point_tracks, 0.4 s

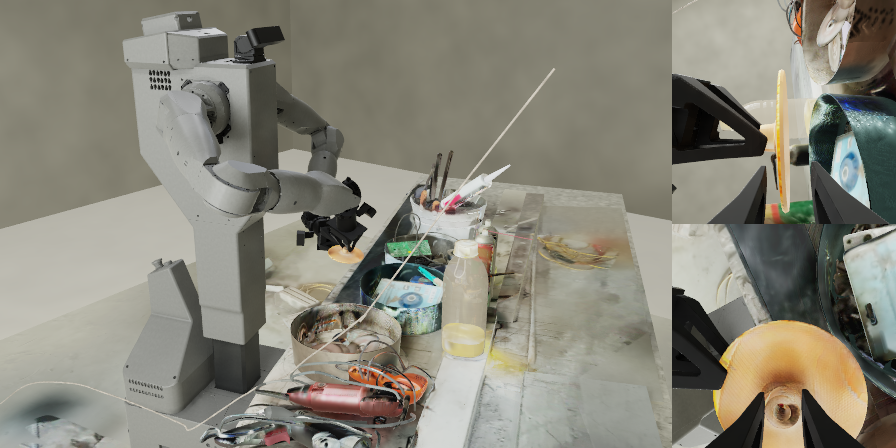R 34 67 1865, 4 70 71, 70 49 -53, 23. L 6 69 1918, 38 42 -82, -5 90 44, 27. Camera 907, 0 -94 -34
0: (346.3, 217.8, 1.779)
1: (342.5, 243.0, 1.876)
2: (352.8, 250.4, 1.853)
10: (323.6, 229.7, 2.017)
11: (337.5, 253.4, 1.929)
12: (338.2, 239.8, 1.908)

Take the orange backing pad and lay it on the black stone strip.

0: (346.4, 217.9, 1.779)
1: (345.2, 245.1, 1.870)
2: (350.0, 248.5, 1.859)
10: (323.8, 228.6, 2.013)
11: (338.0, 248.5, 1.918)
12: (338.3, 242.7, 1.909)
